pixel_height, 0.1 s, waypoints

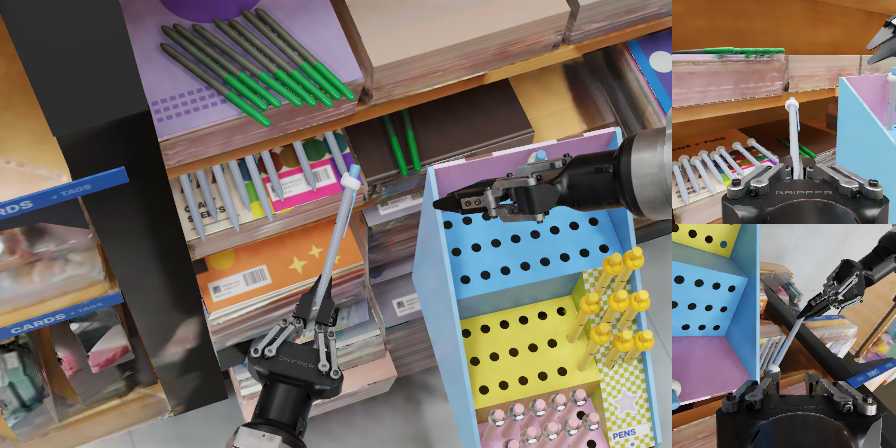R 106 900 485, -79 58 19, -56 -57 -60, 27. L -12 1012 451, 26 16 95, 96 3 -27, 9. Camera 1162, 0 89 46, 100 0 0

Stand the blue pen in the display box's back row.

R415199264491493510502 L308288169513510498491
